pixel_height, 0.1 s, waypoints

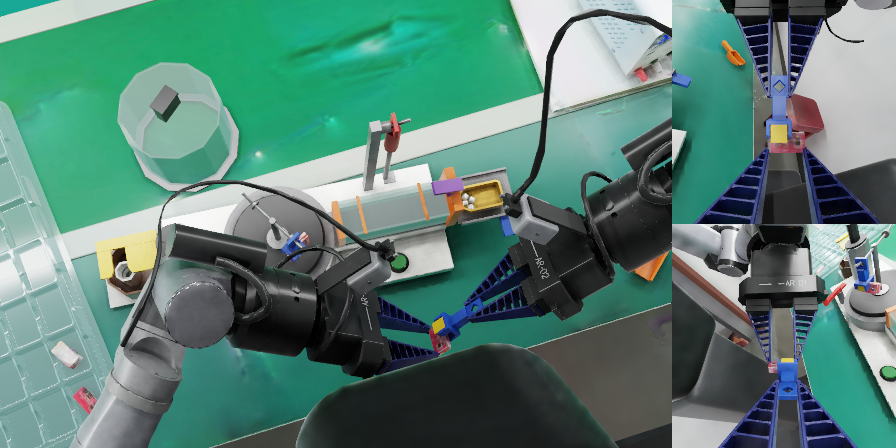R 152 910 115, -81 44 -39, -12 54 84, 19. L 104 938 82, 92 38 -10, 14 -54 -83, 35. Camera 1119, 0 97 23, 100 0 0

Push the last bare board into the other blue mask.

R474309209500500500481 L434337186499501500465
